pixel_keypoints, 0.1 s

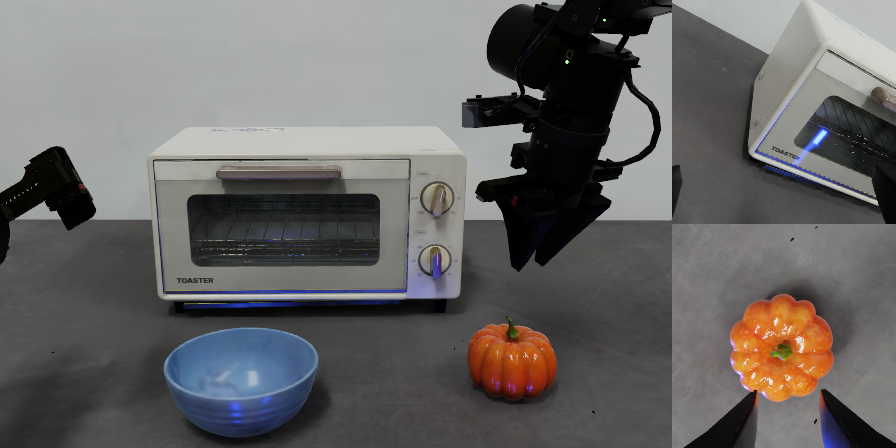R 178 30 622, -13 87 48, 85 -15 50, 27. L -254 -2 588, 13 -10 99, 87 -47 -16, 88. Camera 339, 0 -96 -28

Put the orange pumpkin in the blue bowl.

R725405514673589515705576511
